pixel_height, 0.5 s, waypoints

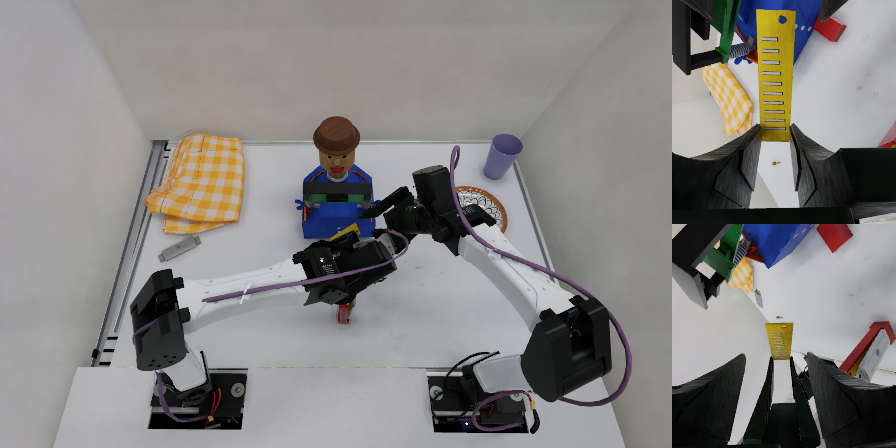R 56 730 444, -60 67 43, 39 72 -58, 61. L -35 748 397, 1 61 80, 42 72 -55, 30. Camera 935, -2 85 53, 100 2 0

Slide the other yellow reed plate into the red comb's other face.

R358229174499498501501 L327251186500500500470
